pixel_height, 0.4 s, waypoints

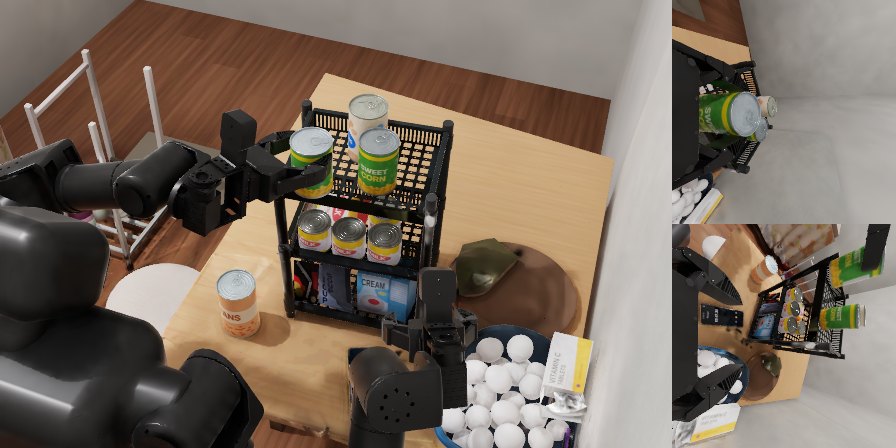R 142 1029 760, -4 57 82, 100 -1 6, 94. L -35 863 977, 71 17 69, 70 0 -72, 70. Camera 1337, 0 73 68, 100 0 0

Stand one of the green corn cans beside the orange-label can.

L295177461500501500485
